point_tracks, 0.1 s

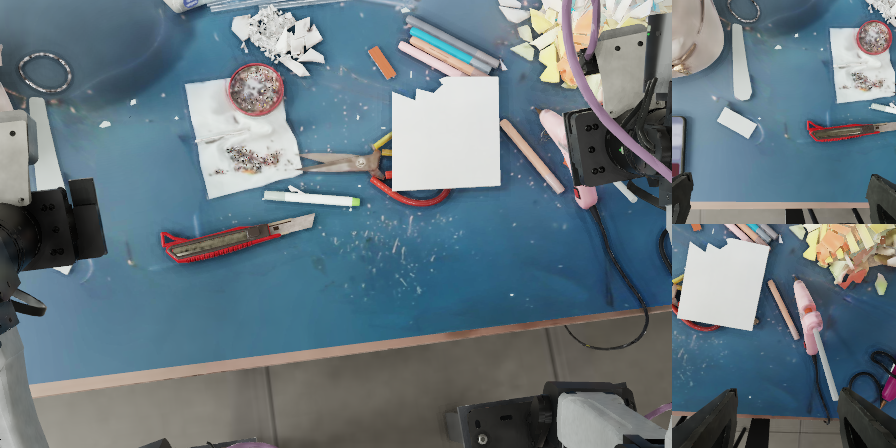R 258 -86 811, -3 -16 99, 98 -20 0, 51. L -274 -13 769, -5 -26 97, 99 -12 2, 90. Camera 1056, 0 -21 -98
0: (652.0, 142.6, 0.693)
1: (566.5, 142.4, 0.812)
2: (637.9, 127.7, 0.811)
10: (-7.4, 246.5, 0.653)
11: (97.4, 202.4, 0.770)
12: (-21.6, 216.6, 0.768)

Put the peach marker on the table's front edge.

0: (588.6, 113.9, 0.761)
1: (544.1, 138.5, 0.883)
2: (589.5, 124.3, 0.878)
